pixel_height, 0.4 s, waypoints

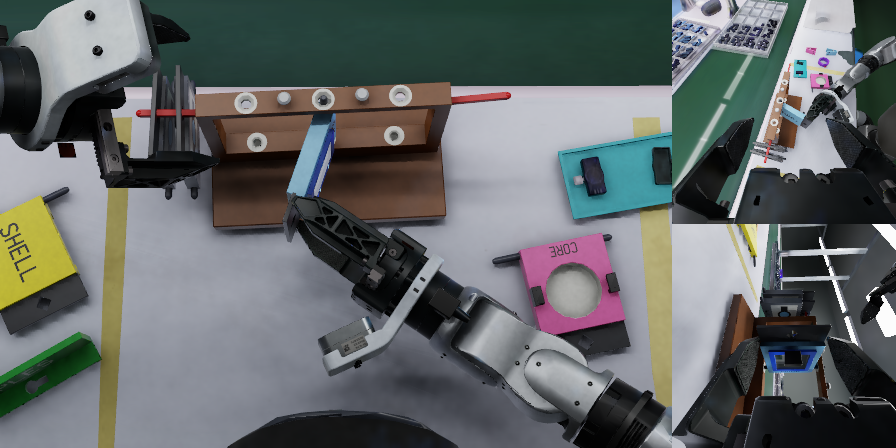R -30 762 175, -82 -1 57, 2 -100 1, 72. L -97 595 216, 74 64 19, 25 -1 -97, 82. Camera 847, -1 98 22, 100 1 0

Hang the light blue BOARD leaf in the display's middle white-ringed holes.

R305220078501500500459 L192098251500500500501
